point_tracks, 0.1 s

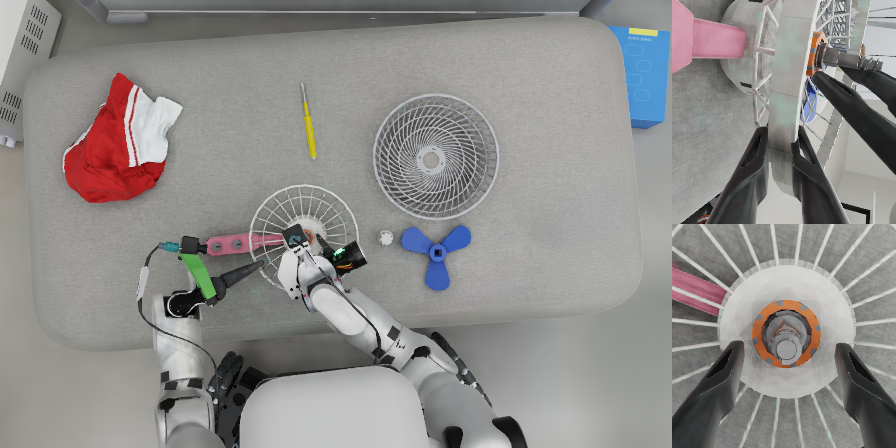R -49 32 1095, -22 -49 84, 89 -46 -4, 41. L -139 67 1100, 82 -43 39, 36 -14 -92, 11. Camera 1167, 1 -5 -100
0: (321.0, 283.6, 0.994)
1: (290.9, 251.1, 1.096)
2: (322.8, 234.5, 1.094)
10: (189.5, 297.1, 1.054)
11: (256.1, 262.9, 1.086)
12: (251.6, 264.5, 1.115)

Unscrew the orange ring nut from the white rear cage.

0: (320.0, 280.3, 1.007)
1: (290.4, 248.6, 1.110)
2: (321.2, 232.7, 1.108)
10: (189.5, 297.0, 1.054)
11: (255.4, 263.1, 1.090)
12: (252.2, 264.2, 1.110)
